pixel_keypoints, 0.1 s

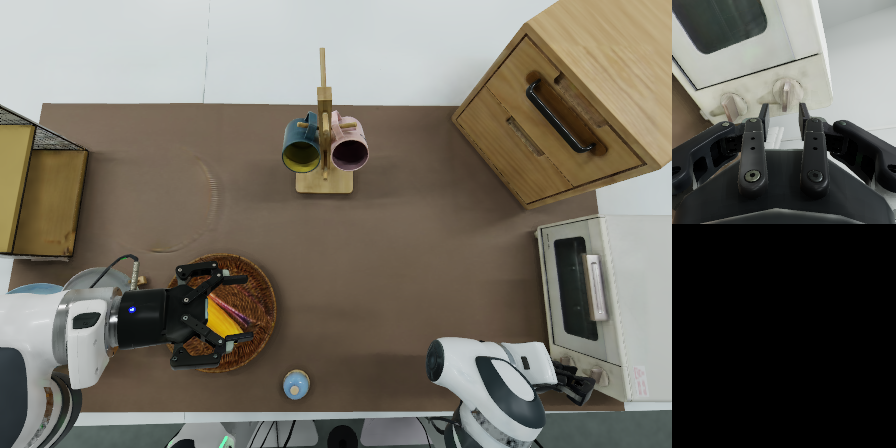R 499 314 572, 95 21 22, 18 19 -97, 32. L -135 129 439, 90 1 43, 24 82 -52, 87. Camera 758, 1 -16 -99

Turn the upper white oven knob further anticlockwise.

R705722497738715496762741508 L326637500418672503412577497
